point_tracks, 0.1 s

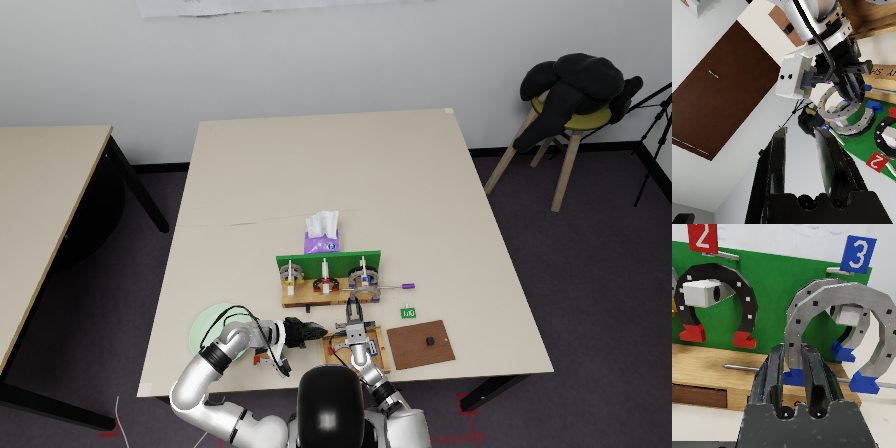R 49 219 1119, -9 -89 45, 99 -14 -8, 12. L -36 261 953, 86 7 51, -50 -13 86, 22. Camera 1150, -1 -57 -82
0: (357.6, 342.5, 1.065)
1: (347.3, 300.6, 1.120)
2: (358.4, 299.2, 1.118)
10: (275.8, 333.7, 0.892)
11: (317.5, 326.9, 0.971)
12: (325.5, 333.2, 0.935)

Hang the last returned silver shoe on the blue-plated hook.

0: (357.5, 337.5, 1.073)
1: (349.5, 296.0, 1.129)
2: (356.3, 295.1, 1.128)
10: (275.8, 333.7, 0.892)
11: (317.5, 326.9, 0.971)
12: (325.6, 333.2, 0.935)
